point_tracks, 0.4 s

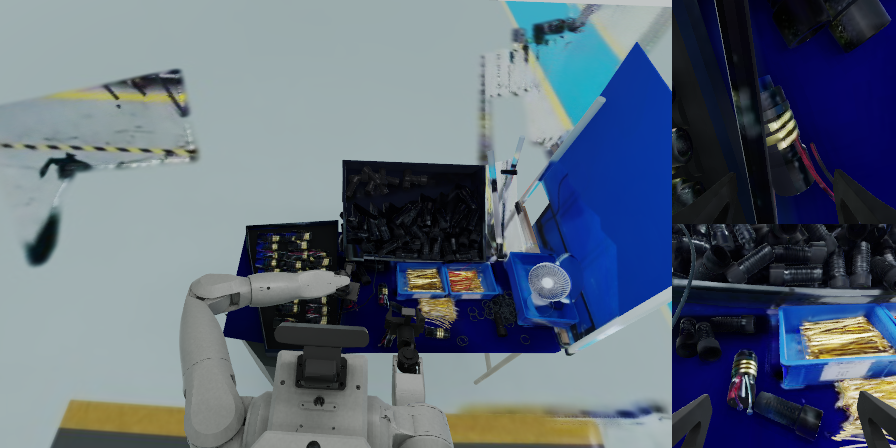R 245 313 1390, 8 -59 80, 100 6 -6, 89. L 43 276 1519, 13 36 92, 96 18 -21, 57. Camera 1488, 1 -56 -83
0: (405.8, 337.7, 1.293)
1: (388.5, 309.2, 1.393)
2: (418.8, 311.4, 1.387)
10: (343.5, 287.2, 1.409)
11: (356.3, 295.7, 1.511)
12: (337.5, 291.5, 1.527)

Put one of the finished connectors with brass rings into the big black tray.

10: (346.0, 290.1, 1.436)
11: (357.7, 299.1, 1.538)
12: (338.8, 294.9, 1.552)
